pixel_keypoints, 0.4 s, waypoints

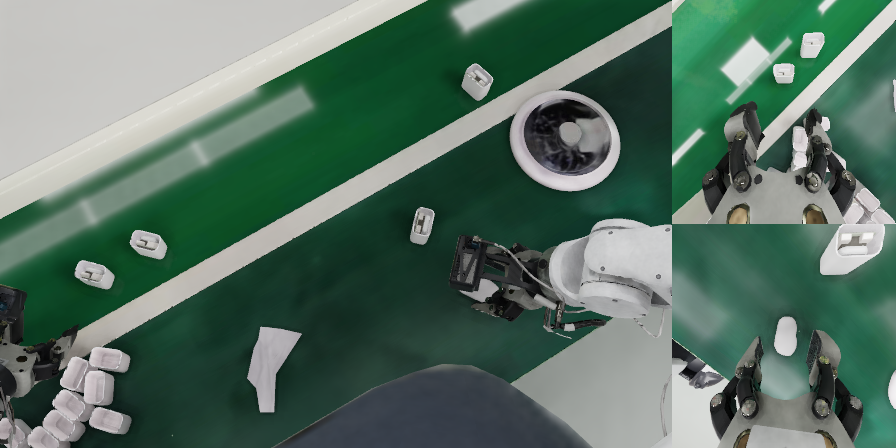R 214 89 1024, -48 15 87, 25 -92 30, 63. L -383 137 928, 17 -42 89, 97 23 -8, 61. Camera 1035, 0 -32 -95

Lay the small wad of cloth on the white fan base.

R701584518640615523645574510 L158738500243666500183642500
